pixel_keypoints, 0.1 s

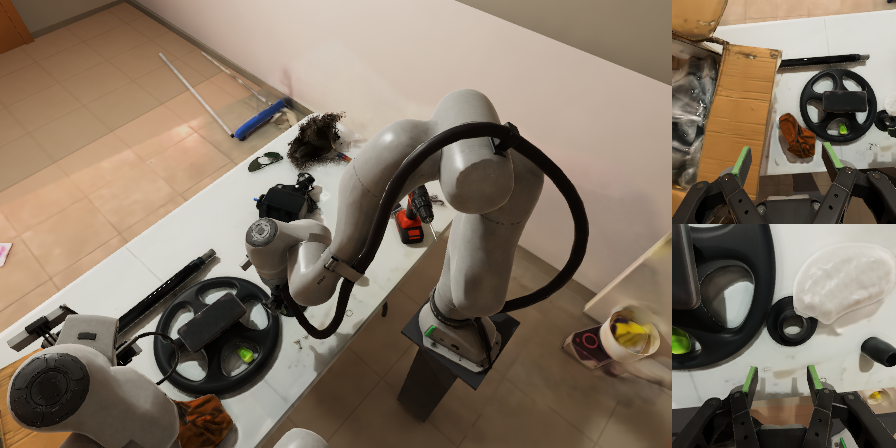R -119 203 1130, 8 55 83, 62 -68 39, 66. L -399 262 715, -36 30 88, 66 -59 47, 90. Camera 1125, 0 -60 -80

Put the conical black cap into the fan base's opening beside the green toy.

R459570514455622509477582514
